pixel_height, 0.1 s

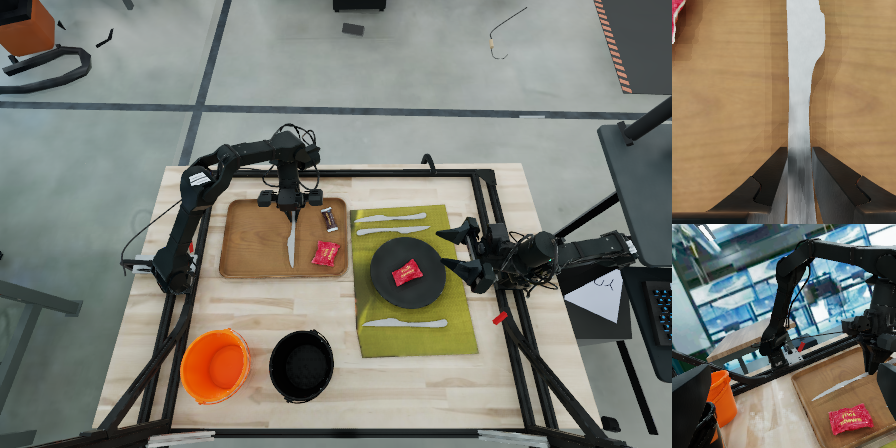R 228 682 271, -98 -14 16, 9 37 93, 80. L -147 883 448, 1 86 -51, -100 1 -1, 11. Camera 919, -2 90 44, 100 2 0

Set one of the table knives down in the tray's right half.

R443247236 L293218034499501499489
